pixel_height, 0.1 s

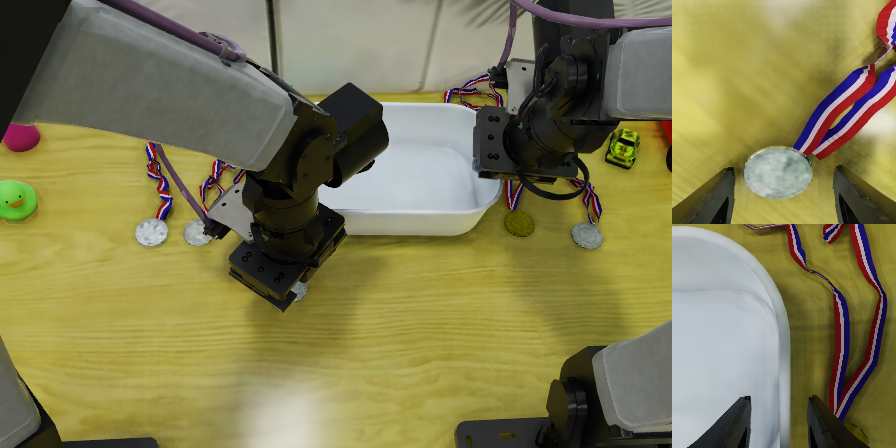R 193 497 409, -11 91 41, 99 12 0, 28. L -32 542 280, 1 100 1, 58 -1 82, 52. Camera 556, 2 84 55, 100 -3 0

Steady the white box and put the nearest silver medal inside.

R491163055501501500496 L290289006498500501500
